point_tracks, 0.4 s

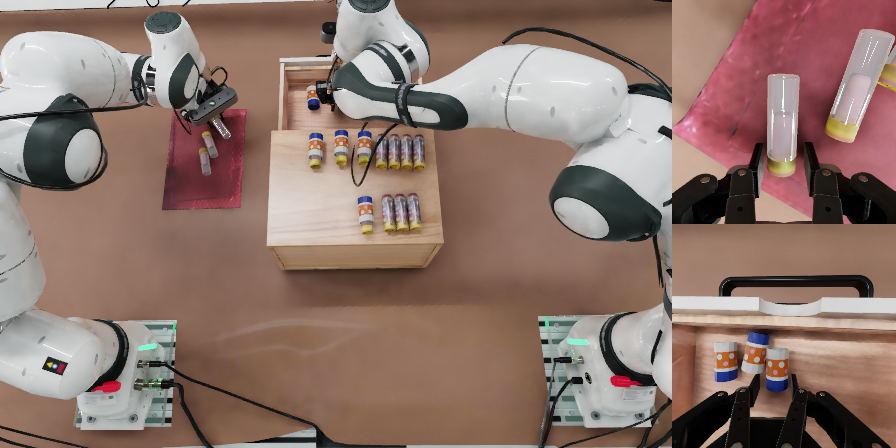R 16 -278 1050, -10 20 97, 99 -2 11, 45. L -324 -279 1190, 2 32 95, -79 58 -18, 35. Camera 1046, -3 -32 -95
0: (349.7, 79.6, 0.933)
1: (329.2, 105.9, 1.047)
2: (356.6, 106.2, 1.054)
10: (200.6, 92.5, 1.077)
11: (205.9, 125.2, 1.185)
12: (223.1, 114.1, 1.195)

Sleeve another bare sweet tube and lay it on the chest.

0: (349.7, 79.7, 0.933)
1: (337.5, 106.0, 1.049)
2: (348.3, 106.1, 1.052)
10: (200.5, 92.8, 1.077)
11: (211.3, 121.9, 1.188)
12: (217.6, 117.8, 1.192)
